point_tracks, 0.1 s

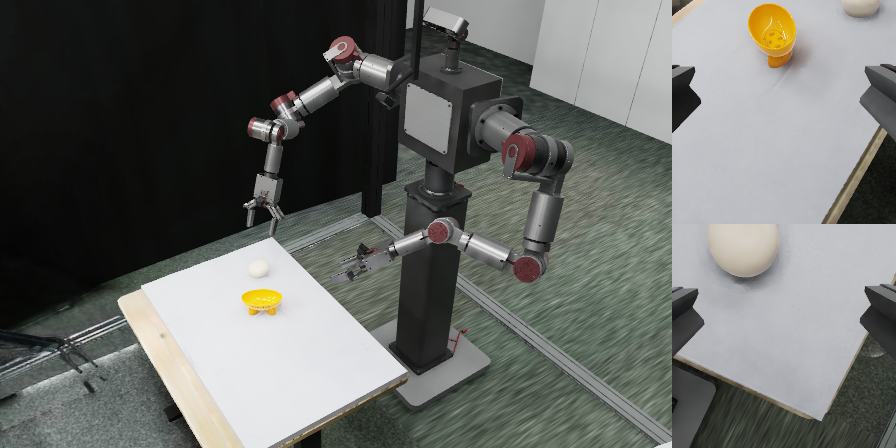R -263 26 2131, -20 93 30, -87 -31 38, 82. L -1 148 1847, -81 36 45, 30 -40 86, 82. Camera 1346, 0 -83 -56
0: (266.2, 199.0, 2.096)
1: (272.6, 236.3, 2.112)
2: (248.3, 227.0, 2.151)
10: (369.3, 259.7, 1.793)
11: (340.9, 265.3, 1.891)
12: (330.5, 281.2, 1.803)

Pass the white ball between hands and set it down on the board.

0: (265.5, 210.4, 2.076)
1: (272.0, 248.2, 2.087)
2: (247.7, 239.0, 2.128)
10: (356.9, 260.0, 1.837)
11: (328.4, 261.0, 1.934)
12: (316.8, 276.3, 1.847)
